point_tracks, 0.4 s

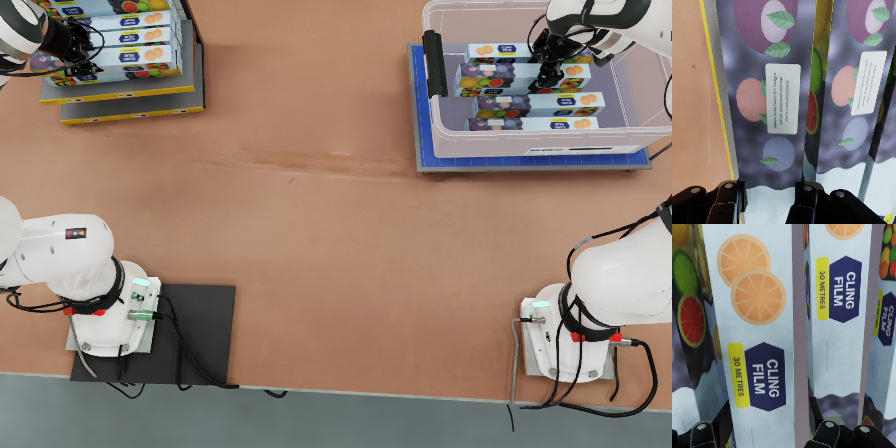R 500 -378 1215, -22 34 92, 0 94 -35, 64. L -577 -393 1142, 25 6 97, -11 -99 9, 37. Camera 1142, 0 -33 -94
0: (561.3, 44.7, 1.105)
1: (528.4, 63.2, 1.229)
2: (533.0, 90.5, 1.200)
10: (56.1, 39.4, 1.026)
11: (96.4, 49.6, 1.144)
12: (97.8, 72.4, 1.139)

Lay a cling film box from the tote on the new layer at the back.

0: (560.0, 44.4, 1.105)
1: (528.8, 69.4, 1.223)
2: (530.9, 82.4, 1.209)
10: (56.6, 39.6, 1.030)
11: (96.4, 47.2, 1.149)
12: (98.4, 74.3, 1.144)
